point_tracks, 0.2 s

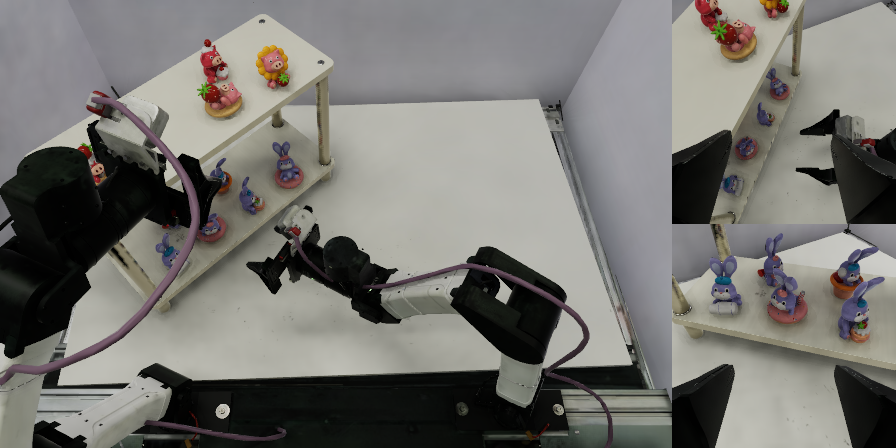R -128 42 914, -86 -39 33, 51 -74 44, 82. L -196 -70 635, 39 -64 66, 91 36 -19, 83. Camera 952, 0 -51 -86
0: (321.8, 274.2, 0.875)
1: (251.1, 268.2, 0.892)
2: (282.3, 226.3, 0.936)
10: (121.7, 229.3, 0.555)
11: (219.5, 183.3, 0.625)
12: (151.3, 156.2, 0.645)

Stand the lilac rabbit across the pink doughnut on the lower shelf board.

0: (324.6, 274.6, 0.873)
1: (253.5, 268.6, 0.889)
2: (284.9, 226.2, 0.934)
10: (121.8, 229.3, 0.555)
11: (219.5, 183.5, 0.625)
12: (151.4, 156.3, 0.645)
